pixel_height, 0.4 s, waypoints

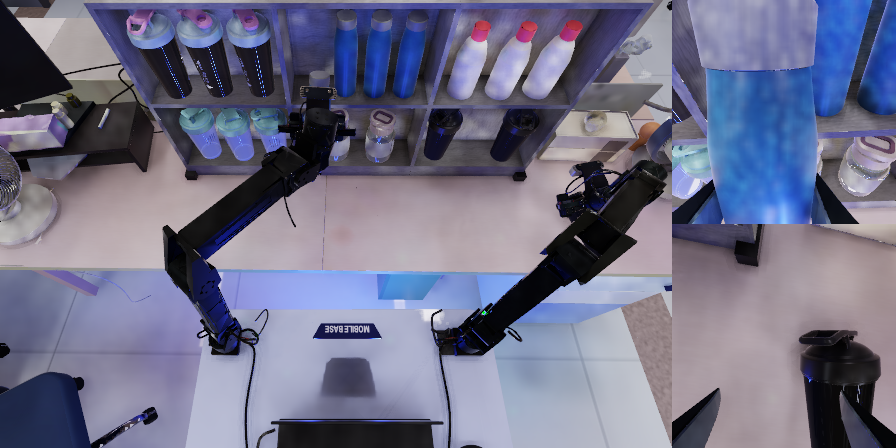R 648 826 502, 6 89 45, 98 -13 13, 86. L -44 611 615, 0 30 95, 100 6 -2, 51. Camera 952, 0 88 47, 100 1 0

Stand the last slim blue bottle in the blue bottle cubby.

R599215121477501497501 L314089401528495494460
